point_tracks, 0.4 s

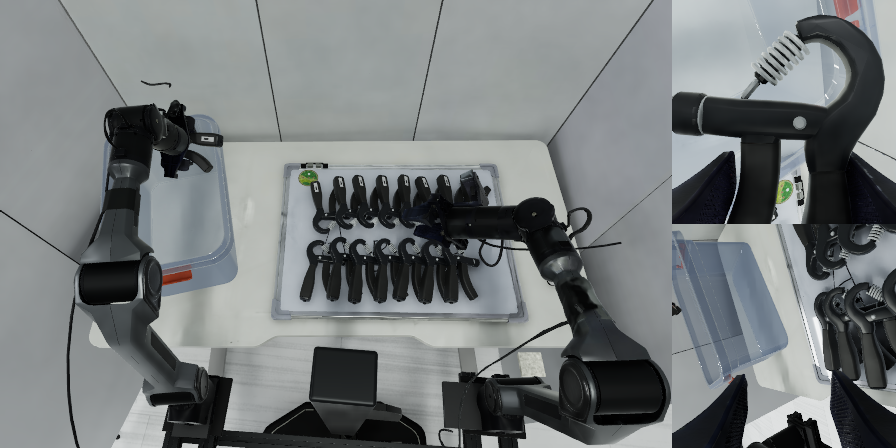R 152 -3 793, -75 0 66, 52 61 59, 46. L -316 -163 875, 1 -2 100, 12 -99 -2, 57. Camera 961, -1 -47 -88
0: (476.1, 222.4, 0.714)
1: (408.1, 211.5, 0.773)
2: (422.2, 232.6, 0.813)
10: (162.8, 136.2, 0.755)
11: (189.2, 128.8, 0.874)
12: (185.0, 165.0, 0.876)

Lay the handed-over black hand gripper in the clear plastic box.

0: (510.4, 262.8, 0.725)
1: (447.4, 251.4, 0.814)
2: (468.9, 264.0, 0.844)
10: (168.1, 146.1, 0.863)
11: (173.3, 157.6, 0.979)
12: (172.9, 172.1, 0.973)
